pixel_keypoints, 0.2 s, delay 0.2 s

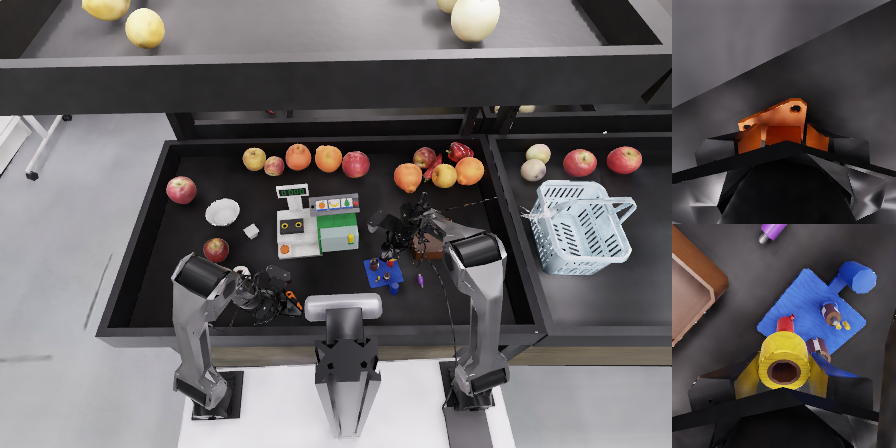R 167 77 1127, -11 46 88, -63 65 -42, 43. L -146 228 1118, 22 20 95, -89 -35 28, 47. Camera 1084, -2 -54 -84

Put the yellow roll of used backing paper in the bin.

R571510502562532494558540510 L435614491440605493461621491
